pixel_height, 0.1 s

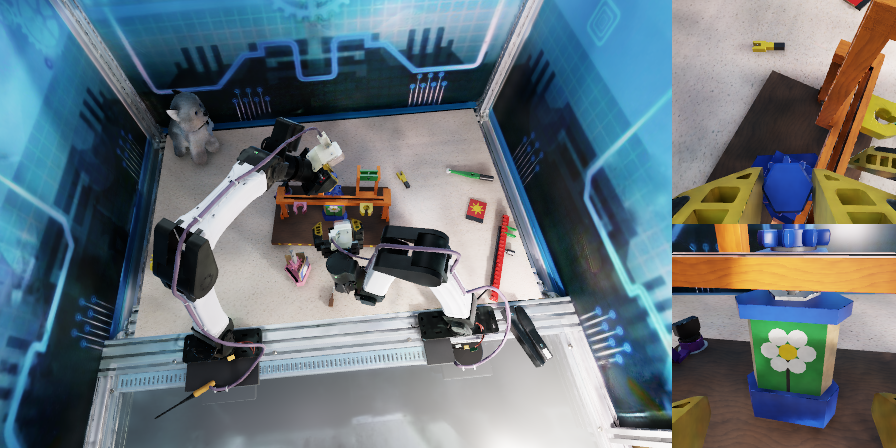R -18 893 468, -14 9 99, 99 -1 14, 80. L -28 765 537, 67 69 28, 40 -2 -92, 22. Camera 982, -2 89 47, 100 2 0

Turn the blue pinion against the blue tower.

R336224088500500500501 L331177218501496501478
